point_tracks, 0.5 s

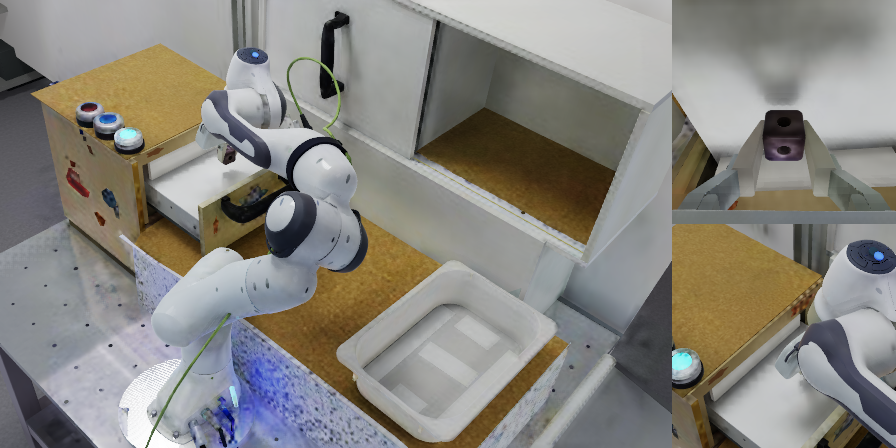R -272 -174 1847, -28 56 78, -74 40 -55, 34. Camera 1262, 6 -76 -65
0: (235.6, 122.9, 1.753)
1: (236.0, 151.0, 1.862)
2: (218.4, 158.4, 1.832)

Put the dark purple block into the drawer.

0: (238.1, 133.6, 1.765)
1: (232.7, 162.5, 1.866)
2: (226.2, 165.3, 1.855)
